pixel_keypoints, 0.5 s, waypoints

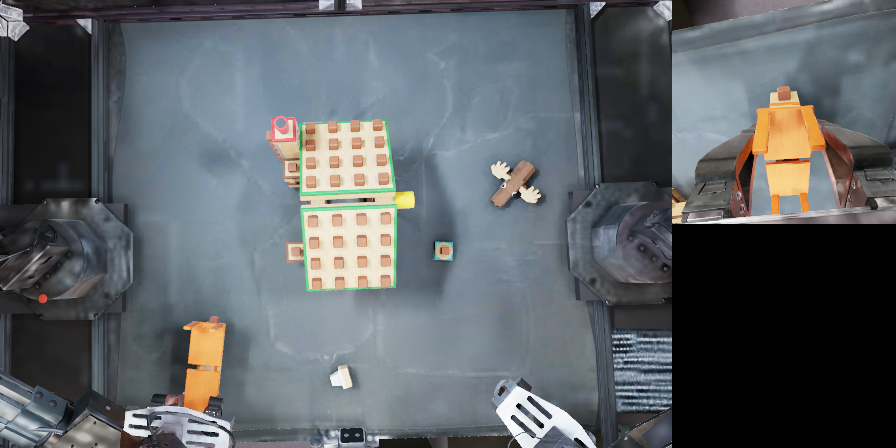R 256 248 681, -5 0 100, 73 68 3, 57. L -211 272 759, 2 4 100, -100 -8 3, 51. Camera 856, -1 -7 -100

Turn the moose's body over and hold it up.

R714847454615746383643772459 L369830413419746411437749391
